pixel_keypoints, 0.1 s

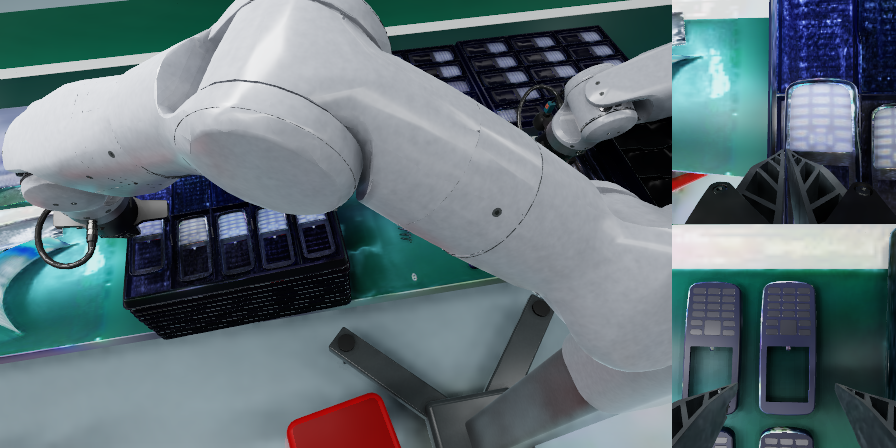R 394 -103 913, -4 33 94, 99 -14 9, 65. L -318 23 680, -19 35 92, 97 -9 24, 2. Camera 762, -1 -56 -83

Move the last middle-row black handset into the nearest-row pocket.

R718382500669430500709421500 L274495495303536495290537496
